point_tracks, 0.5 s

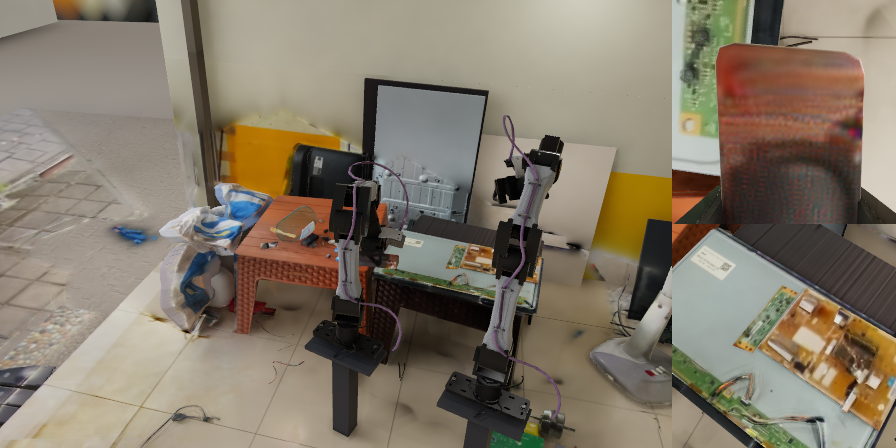R 488 -80 1543, -16 22 96, 98 -11 19, 89. L 135 105 1730, 26 85 46, -25 52 -82, 43. Camera 1039, 0 -87 -49
0: (532.9, 182.6, 1.427)
1: (493.3, 197.2, 1.533)
2: (529.1, 193.4, 1.553)
10: (370.4, 225.1, 1.675)
11: (377.3, 263.6, 1.705)
12: (381.0, 252.1, 1.756)

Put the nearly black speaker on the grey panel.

0: (532.9, 182.7, 1.427)
1: (493.2, 197.3, 1.533)
2: (529.4, 193.5, 1.553)
10: (408.3, 212.0, 1.735)
11: (414.2, 246.7, 1.777)
12: (415.7, 243.5, 1.793)
